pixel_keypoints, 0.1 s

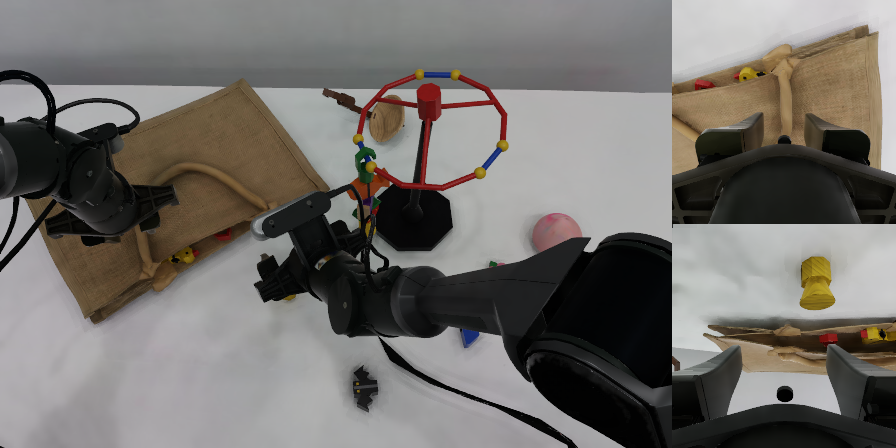R -55 32 719, -39 -20 90, -85 45 -27, 69. L -258 4 702, -6 28 96, -95 28 -14, 37. Camera 698, -2 -54 -84

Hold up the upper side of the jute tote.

R493575500488512501426561499 L264461501272521499321501501
